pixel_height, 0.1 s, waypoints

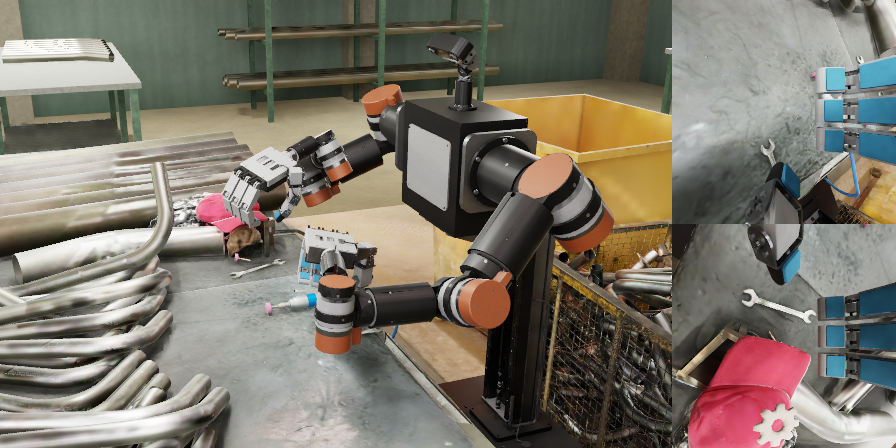R -183 676 1891, -10 97 24, 95 2 31, 35, tips -100 -63 137, -99 -111 135, -73 -127 132, -47 -144 129. L 2 714 1529, -17 98 5, -55 -13 82, 32, tips -101 67 135, -97 111 133, -69 124 130, -41 137 124. Camera 823, 0 34 94, 100 0 0

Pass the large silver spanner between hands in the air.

R265220145500500501501t500499499m500501500r500501500 L337291109499499499503t500500500i500499500m501499499r501499499
